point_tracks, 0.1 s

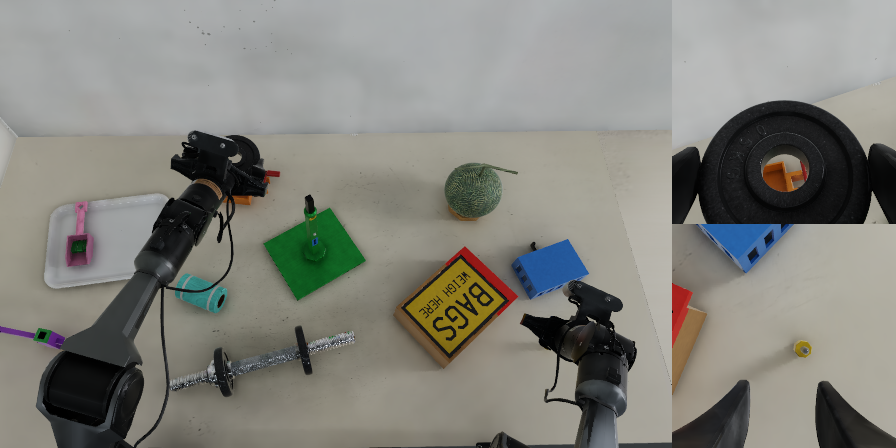R 398 201 917, 15 15 98, 89 40 -20, 36. L -186 -119 936, 16 -52 84, 96 29 1, 94. Camera 1046, 0 -43 -90
0: (581.5, 342.9, 0.800)
1: (545.1, 330.5, 0.923)
2: (576.3, 344.7, 0.911)
10: (209.4, 189.2, 0.836)
11: (263.4, 167.3, 0.936)
12: (203.2, 148.8, 0.936)

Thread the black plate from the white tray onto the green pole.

0: (587.7, 337.9, 0.812)
1: (549.4, 331.0, 0.934)
2: (579.8, 346.0, 0.922)
10: (220.7, 189.8, 0.815)
11: (266.3, 165.0, 0.914)
12: (227.6, 151.5, 0.915)
